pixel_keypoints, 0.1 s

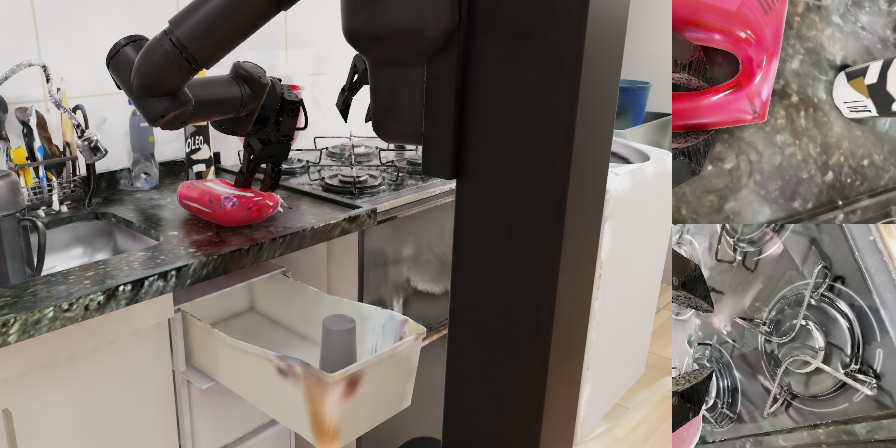R 47 -248 1574, -24 71 66, -91 7 -41, 52. L -179 -55 1421, -29 74 61, 78 -19 59, 35. Camera 668, 0 -95 -31

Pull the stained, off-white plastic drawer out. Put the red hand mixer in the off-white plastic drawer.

R533281500532345499507346501 L429371495420438488412440503
